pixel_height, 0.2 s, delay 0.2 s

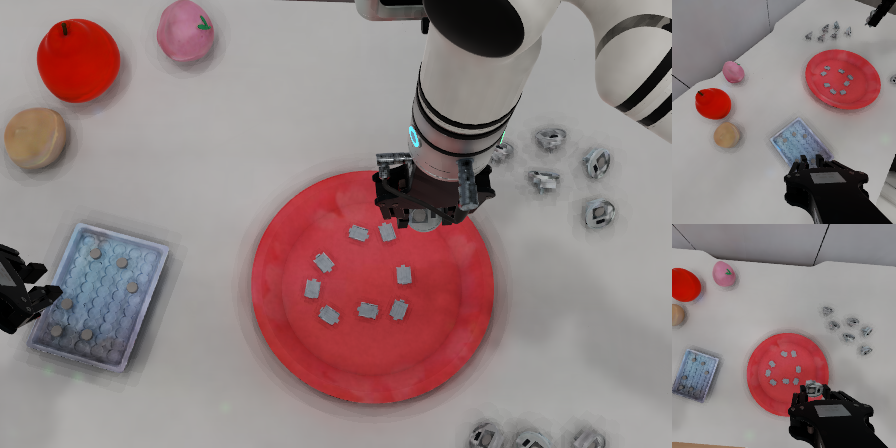R 73 608 248, -1 100 4, 100 0 8, 31. L -255 660 202, 30 93 24, 62 0 -78, 19. Camera 780, 0 93 36, 100 0 0

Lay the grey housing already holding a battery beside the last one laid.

R434275144510468507487 L038284119500500500501
